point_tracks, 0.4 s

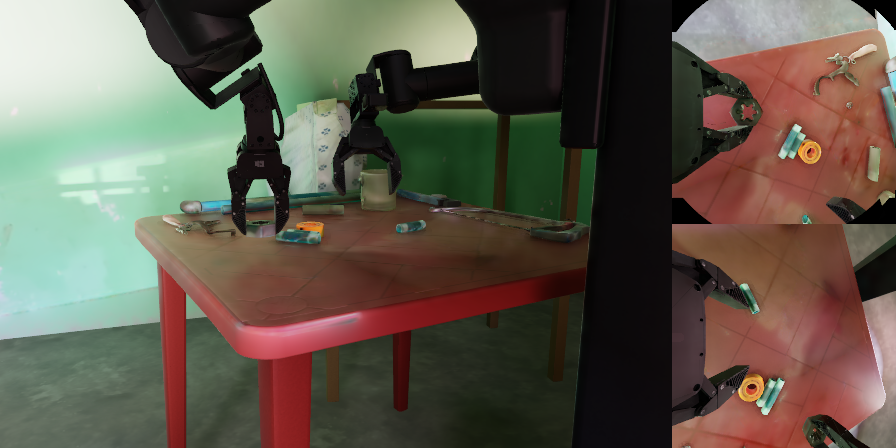R 63 -51 1187, 6 99 -15, -99 3 -17, 101. L -135 6 996, -5 86 51, 99 -4 16, 52. Camera 257, 0 -98 -20
0: (362.1, 145.6, 1.205)
1: (393.0, 199.3, 1.198)
2: (337.8, 200.7, 1.177)
10: (259.3, 166.1, 0.934)
11: (281.0, 226.2, 1.002)
12: (240.5, 228.0, 0.990)

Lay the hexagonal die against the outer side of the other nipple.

0: (378.9, 146.0, 1.210)
1: (410.9, 198.5, 1.217)
2: (360.7, 201.5, 1.173)
10: (272.7, 166.3, 0.961)
11: (281.5, 225.2, 1.025)
12: (264.4, 225.9, 1.020)
